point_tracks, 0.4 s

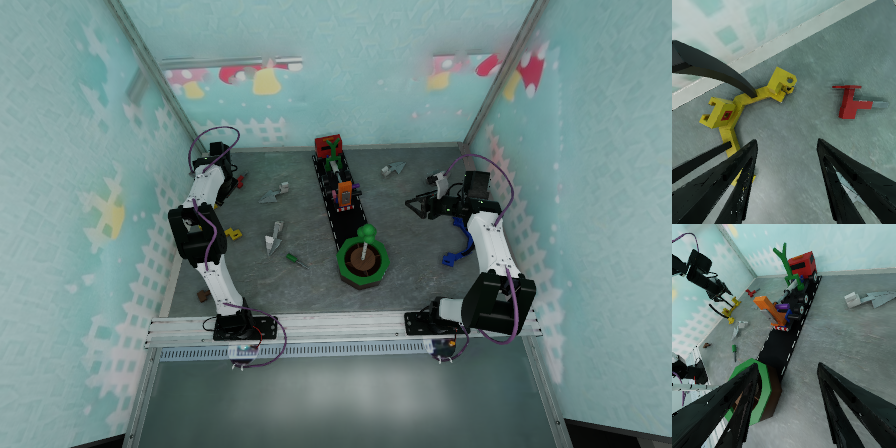R 243 -72 880, -70 -19 69, 71 -31 63, 60. L -418 -103 1029, -39 26 88, 43 -79 43, 60. Camera 953, -1 -48 -88
0: (452.2, 206.5, 0.797)
1: (407.2, 204.3, 0.855)
2: (420.9, 197.6, 0.905)
10: (221.9, 182.7, 0.923)
11: (227.4, 187.5, 1.046)
12: (214.1, 203.9, 1.012)

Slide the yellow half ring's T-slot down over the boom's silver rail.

0: (453.7, 226.3, 0.813)
1: (409.0, 220.3, 0.860)
2: (421.5, 208.3, 0.906)
10: (216.0, 186.6, 0.921)
11: (212.5, 190.2, 1.032)
12: (202.7, 208.4, 0.995)
